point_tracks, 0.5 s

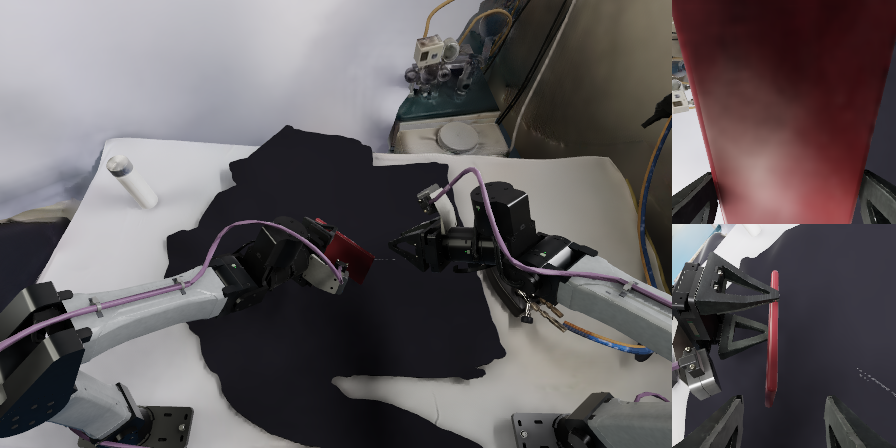R 119 31 658, -78 -2 62, 60 -31 74, 42. L -21 42 743, 55 -22 81, -33 83 45, 72. Camera 816, -1 -50 -86
0: (468.7, 245.1, 0.584)
1: (393.7, 247.1, 0.635)
2: (409.5, 235.5, 0.681)
10: (287.2, 262.5, 0.646)
11: (318.6, 262.1, 0.764)
12: (333.0, 226.1, 0.722)

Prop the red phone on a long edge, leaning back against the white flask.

0: (466.3, 245.7, 0.586)
1: (391.4, 247.9, 0.636)
2: (406.7, 236.1, 0.682)
10: (292.6, 257.6, 0.641)
11: (328.8, 245.3, 0.746)
12: (335.5, 225.5, 0.720)
